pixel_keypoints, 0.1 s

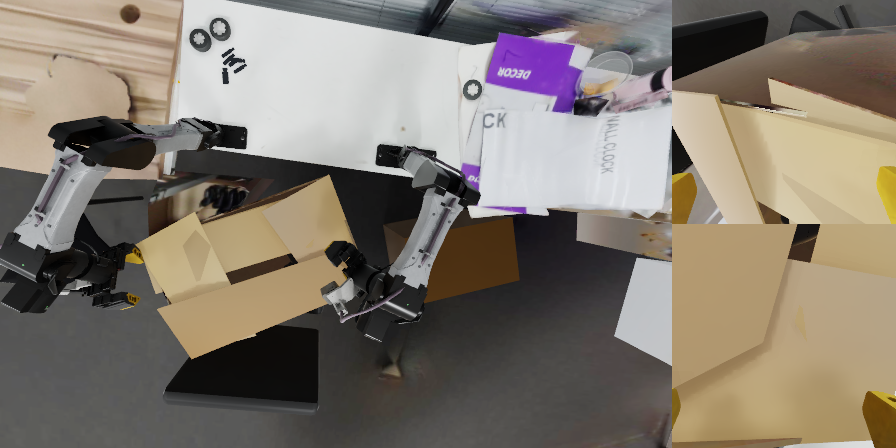R 7 100 729, -60 -24 76, -45 -68 -58, 93. L -508 141 714, 24 40 89, -21 -87 44, 93. Camera 942, 6 14 -99

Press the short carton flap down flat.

R543587458516584463496538456 L241564456294553467287623451
